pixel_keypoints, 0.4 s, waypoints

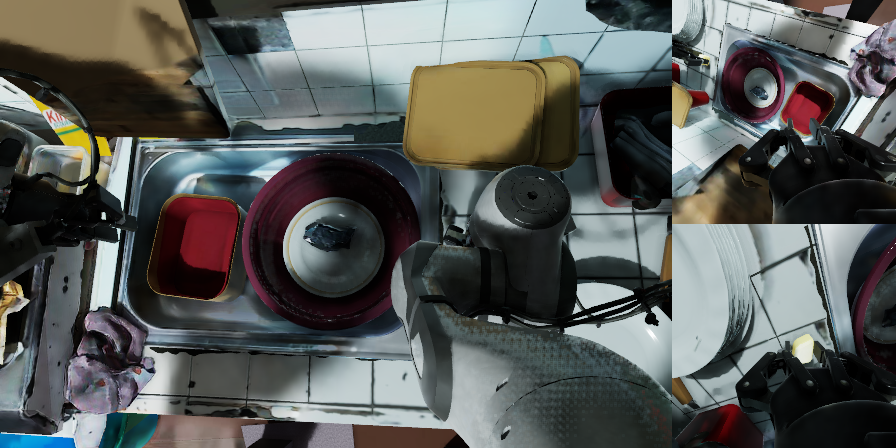R 243 58 770, 16 25 96, -90 -37 24, 46. L -312 8 666, 46 22 86, -84 42 34, 37. Camera 916, -14 -24 -96

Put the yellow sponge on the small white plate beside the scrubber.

R657524507649549514638542499 L200478500273519499297497501
